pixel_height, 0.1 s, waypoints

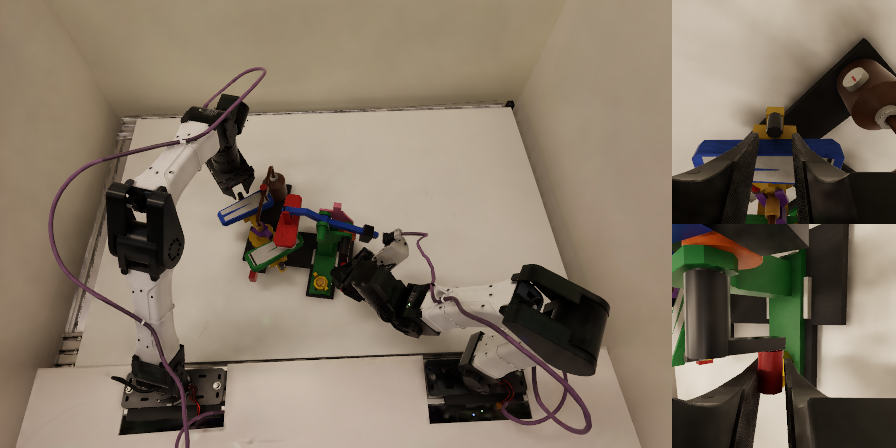R -1 875 389, -40 50 76, 70 71 -10, 16. L -238 839 586, -13 96 23, 84 -2 55, 27. Camera 945, -1 86 51, 100 1 0

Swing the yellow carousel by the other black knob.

R340272070501499499499 L240193090499501500501
